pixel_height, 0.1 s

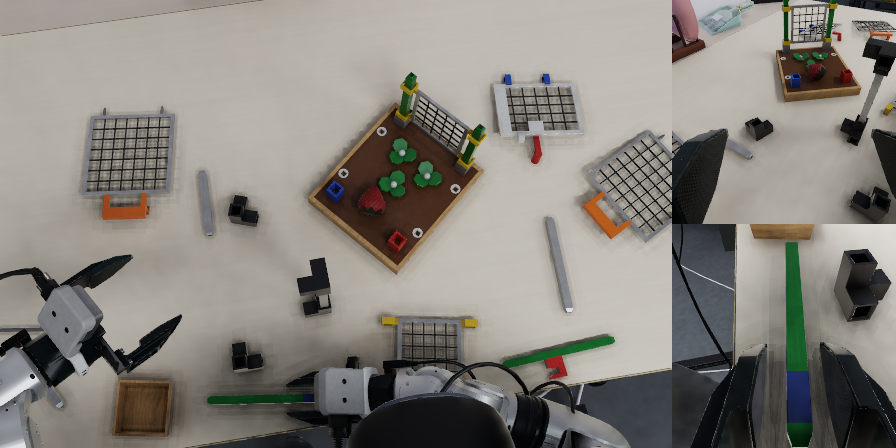R -49 919 54, -91 41 -2, -2 0 100, 29. L -199 763 156, 71 29 64, 67 0 -75, 82. Camera 938, 0 96 29, 100 0 0

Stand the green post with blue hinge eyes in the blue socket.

R294399018501500500499 L148292174500500500501
